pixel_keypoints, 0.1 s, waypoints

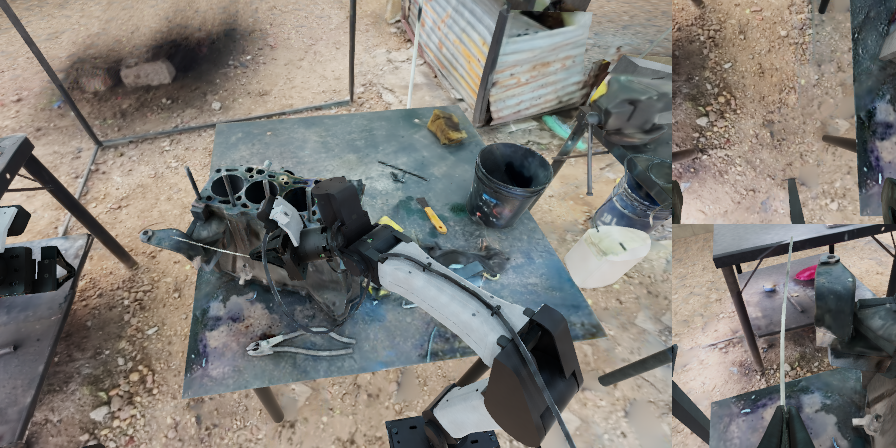R -140 54 626, -94 18 28, 8 -70 71, 2. L -486 83 568, -6 17 98, 99 -11 8, 98. Camera 799, 0 -64 -77

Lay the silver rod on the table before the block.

R475561550417580558419569551 L136573500
